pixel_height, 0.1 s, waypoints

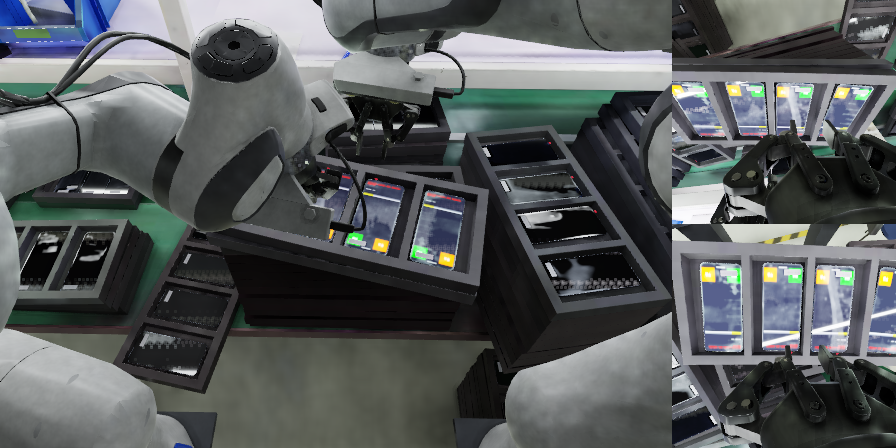R 63 514 570, -5 99 -15, -97 -1 25, 41. L -54 497 453, 7 92 39, -97 -3 25, 40. Camera 991, 0 79 62, 100 0 0

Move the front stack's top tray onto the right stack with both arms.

R361152465494502500500 L329198484498500498501
